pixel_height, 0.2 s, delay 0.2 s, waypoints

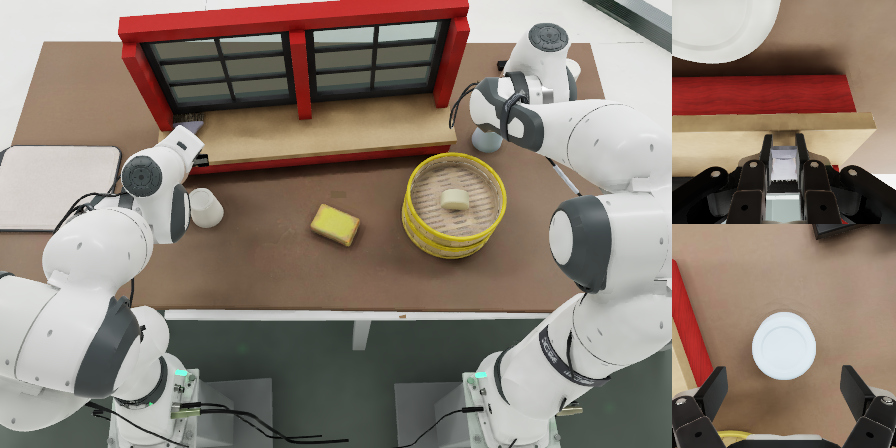R 381 1025 751, 4 98 22, 98 1 -20, 88. L -362 1042 654, -7 80 60, -100 -2 -9, 21. Camera 1135, -1 91 42, 100 1 0

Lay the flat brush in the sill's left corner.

R498120109500500500499 L187158094500500500480
